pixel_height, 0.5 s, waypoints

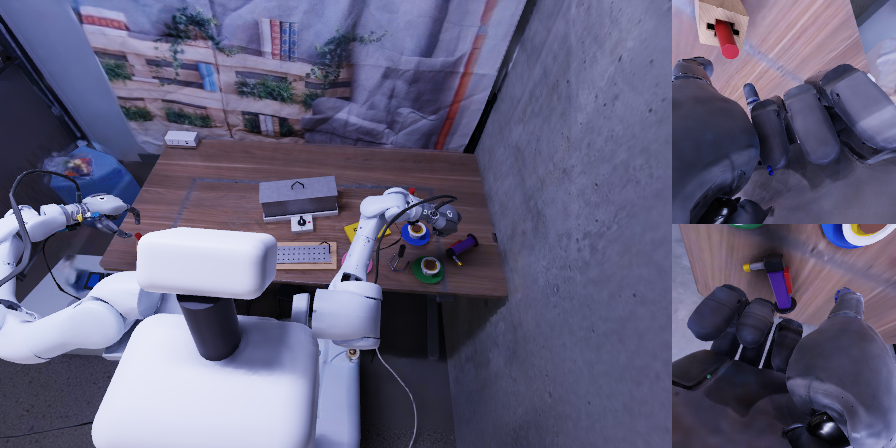R 363 954 724, 12 96 27, -94 3 33, 59, tips -57 -129 242, -52 -199 241, -19 -135 144, 4 -133 147, 21 -137 140. L -682 931 686, -8 100 5, 17 -3 98, 39, tips -83 142 217, -83 191 217, -35 142 114, -14 142 109, 7 145 107. Camera 1100, 0 80 60, 100 0 0

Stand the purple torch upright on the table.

R459231107513570505503t500500500i500500500 L132229169500500500501t500500500i500499500m500500500r500500500
